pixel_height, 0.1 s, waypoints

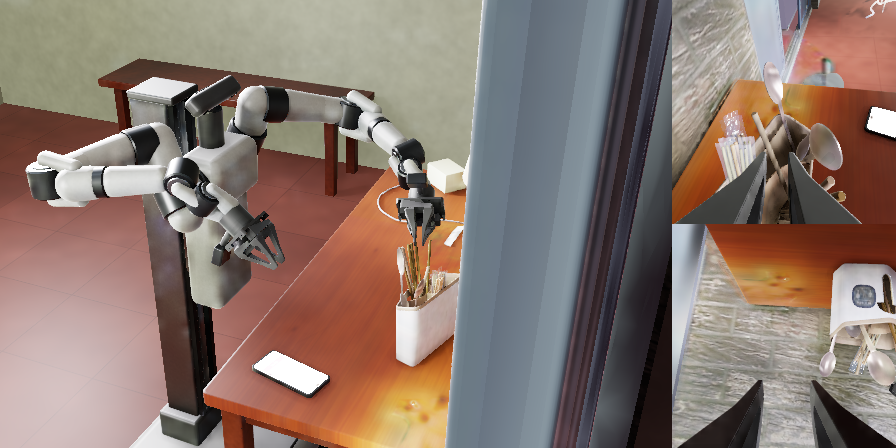R -121 880 1433, 70 63 -34, 39 7 92, 29. L 175 886 1527, -11 38 -92, -98 11 17, 14. Base. Camera 1133, 0 49 87, 100 0 0

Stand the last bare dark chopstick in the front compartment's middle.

R276261253500499500501 L418222267500500500501 B500500498
